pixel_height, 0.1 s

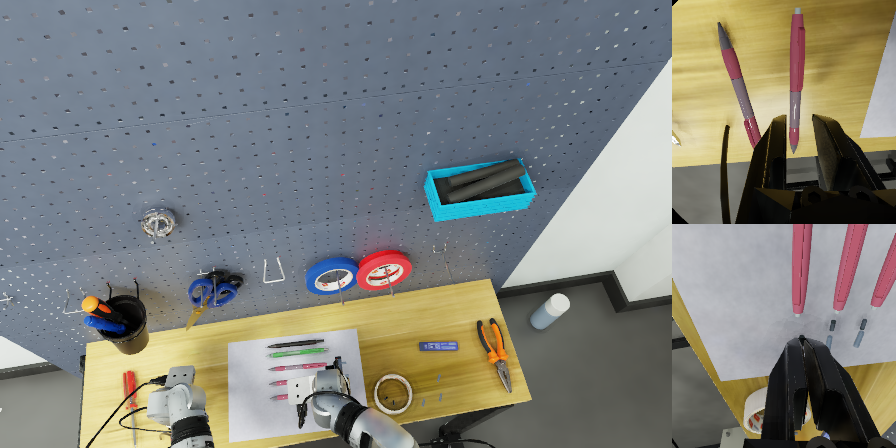R 12 1101 211, 8 98 15, -10 -14 98, 3. L -288 1092 149, 1 100 0, 100 -1 8, 19. Camera 1132, 1 87 49, 100 -1 0

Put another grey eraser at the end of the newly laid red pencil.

R337390028500499500497 L190420040500501500501
